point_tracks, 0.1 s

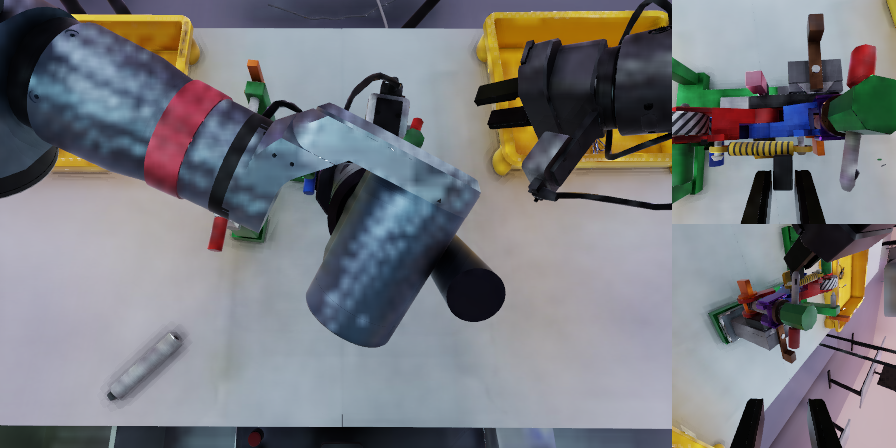R 179 -136 429, -69 -8 72, -62 -45 -64, 29. L 42 -52 476, 3 -25 97, 99 16 1, 13. Camera 602, 0 -29 -96
0: (616.9, 88.5, 0.342)
1: (496.6, 120.9, 0.444)
2: (481.7, 93.6, 0.413)
10: (375.4, 201.5, 0.360)
11: (380.9, 185.5, 0.476)
12: (355.5, 181.5, 0.476)

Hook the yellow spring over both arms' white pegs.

0: (617.0, 88.2, 0.342)
1: (496.6, 120.8, 0.444)
2: (481.7, 93.3, 0.413)
10: (380.3, 200.8, 0.360)
11: (377.5, 183.0, 0.476)
12: (362.2, 181.2, 0.476)
